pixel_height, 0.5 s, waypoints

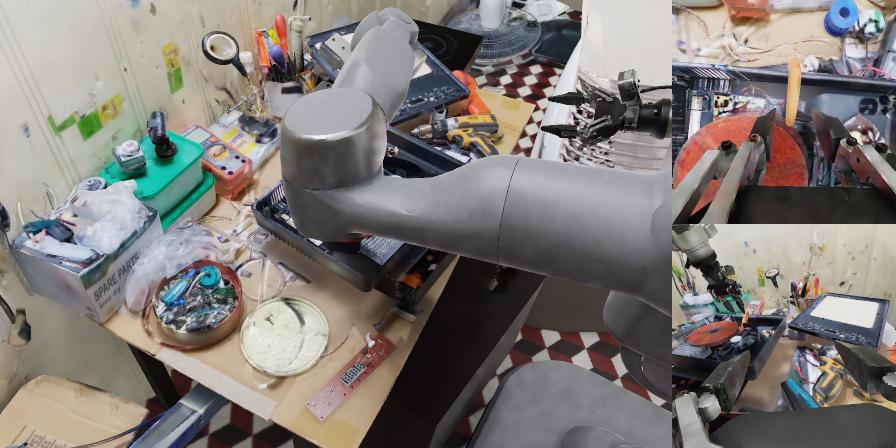R 386 611 819, -90 22 37, 37 -4 93, 88. L -6 686 795, -27 92 28, 59 -7 81, 38. Camera 833, 0 74 67, 100 0 0

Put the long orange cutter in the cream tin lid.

R547113222500500500500 L325164109501501500499
